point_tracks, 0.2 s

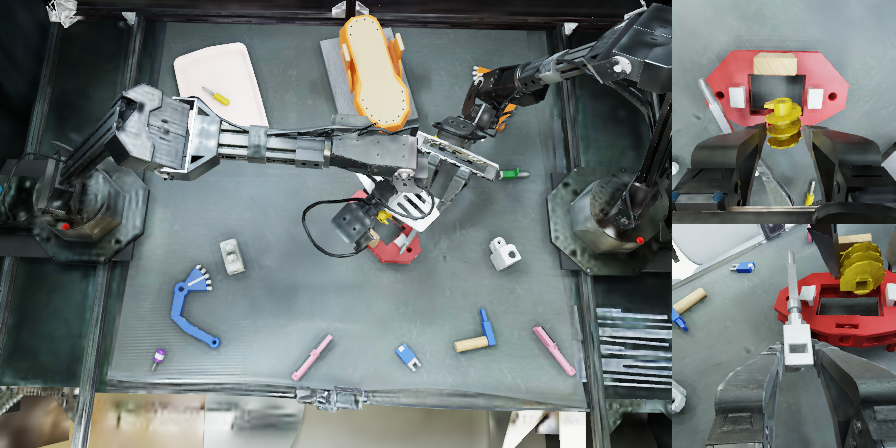R 168 -31 924, -44 90 6, -84 -43 32, 20. L 93 -29 887, -2 27 96, -70 -69 18, 30. Camera 937, 1 -28 -96
0: (462.2, 144.5, 0.917)
1: (441.5, 211.0, 0.918)
2: (421.2, 201.4, 0.931)
10: (400.5, 182.2, 0.771)
11: (380.2, 196.7, 0.891)
12: (401.6, 217.1, 0.882)

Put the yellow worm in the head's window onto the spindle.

0: (461.3, 146.0, 0.917)
1: (435.9, 210.3, 0.921)
2: (425.6, 205.5, 0.928)
10: (401.0, 187.2, 0.774)
11: (387.0, 207.6, 0.891)
12: (395.3, 215.8, 0.887)
